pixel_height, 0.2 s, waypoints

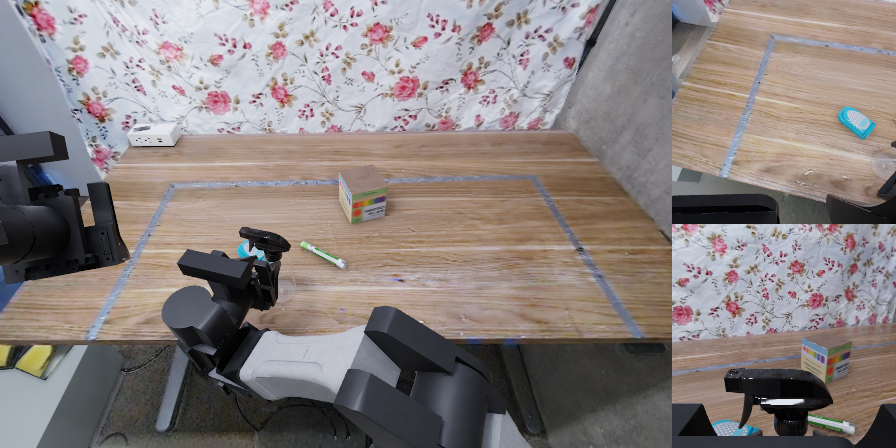R -134 486 370, 27 0 96, 96 -1 -27, 43. L -334 361 283, -17 69 70, 97 0 23, 74. Camera 615, -1 72 69, 100 2 0

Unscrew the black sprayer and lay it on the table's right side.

R268262126499502499501 L095261254500500500500
